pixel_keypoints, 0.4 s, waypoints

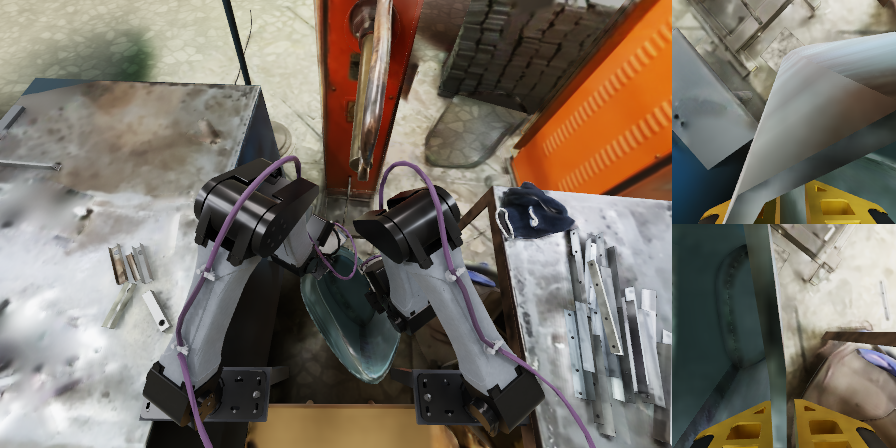R 122 172 770, -8 -1 100, 84 -54 6, 5. L -48 94 800, 15 11 98, 70 69 -18, 9. Camera 560, -1 -43 -90

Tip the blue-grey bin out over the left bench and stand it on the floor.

R545596622526594596530588600 L472568614484581591479575591
